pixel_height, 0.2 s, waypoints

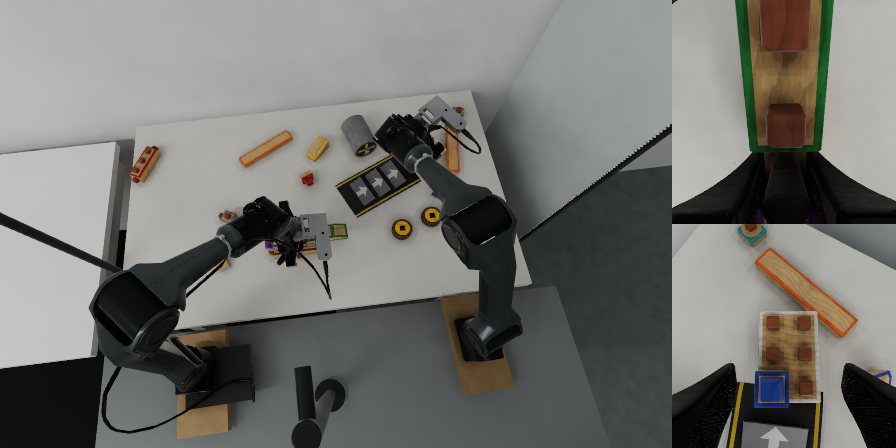R 204 805 535, 40 86 31, 61 0 -79, 81. L -115 825 290, 8 98 16, 15 14 -98, 31. Camera 908, -2 93 37, 100 2 0

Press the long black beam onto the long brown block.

R423144103500500500501 L293243077499500501469
